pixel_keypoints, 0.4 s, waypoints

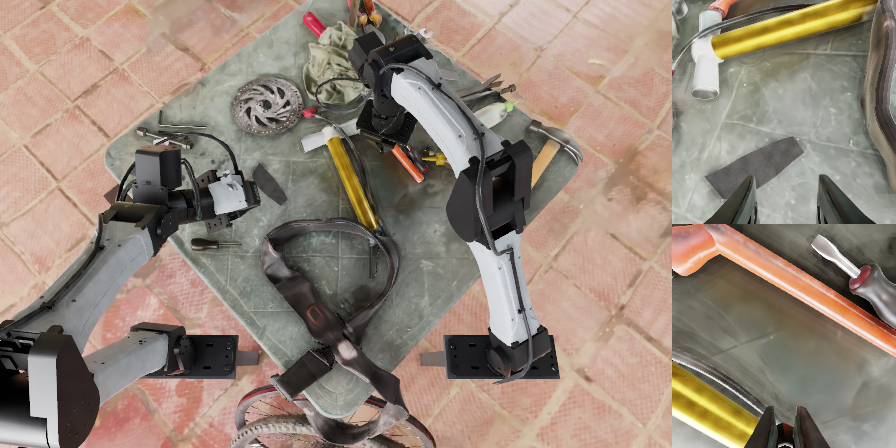R 98 -162 833, 4 32 95, 91 38 -17, 11. L -161 -51 768, 66 -17 73, 28 96 -3, 31. Camera 828, 0 -32 -95

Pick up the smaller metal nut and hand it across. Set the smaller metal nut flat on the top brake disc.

R542329439536375449543383450 L426480516486450477471424486
